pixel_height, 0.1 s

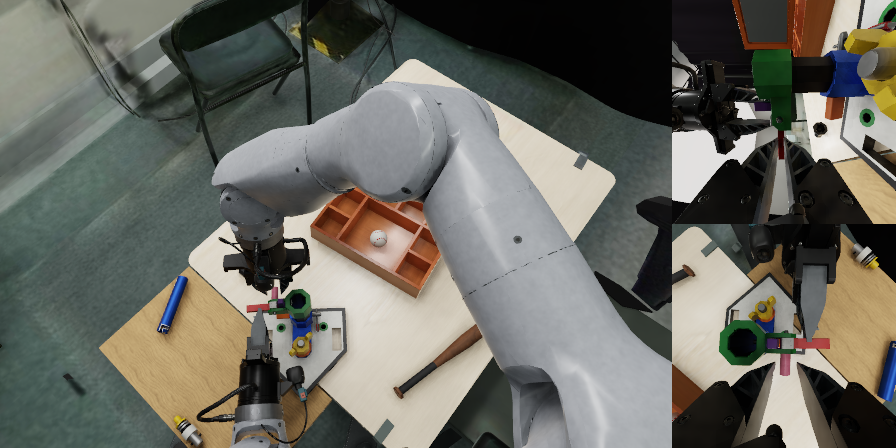R -112 792 291, 2 96 -26, -100 0 -8, 24. L -141 805 250, -9 0 100, 0 100 0, 6. Camera 902, 0 88 47, 100 0 0

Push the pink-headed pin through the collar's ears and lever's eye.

R274289109501500500501 L257315097500500500494
